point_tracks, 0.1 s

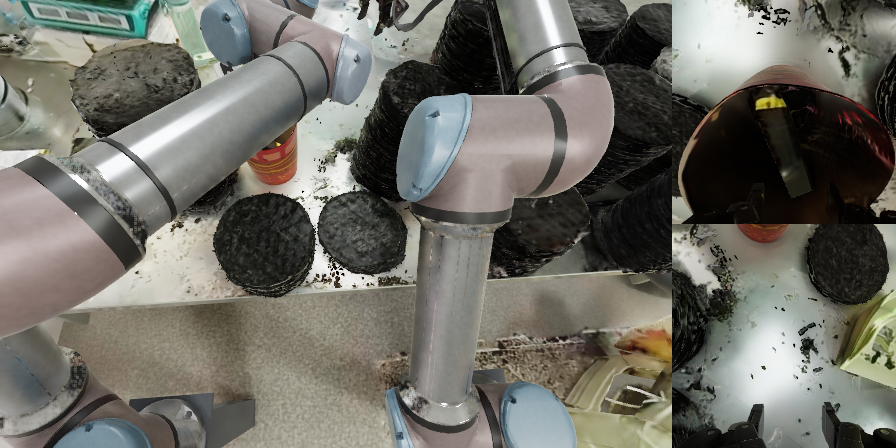R 82 -482 774, -19 28 94, -68 -73 8, 50. L -179 -234 718, -41 38 83, -4 90 -44, 52. Camera 749, 4 -44 -90
0: (387.8, -28.4, 0.661)
1: (380.6, 32.4, 0.771)
2: (360.5, 12.3, 0.777)
10: (267.9, 77.5, 0.618)
11: (252.5, 131.1, 0.702)
12: (257.4, 106.4, 0.733)

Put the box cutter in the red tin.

0: (387.8, -28.4, 0.661)
1: (380.7, 32.5, 0.771)
2: (360.4, 12.2, 0.777)
10: (267.9, 76.4, 0.617)
11: (252.4, 130.4, 0.700)
12: (257.3, 105.6, 0.732)
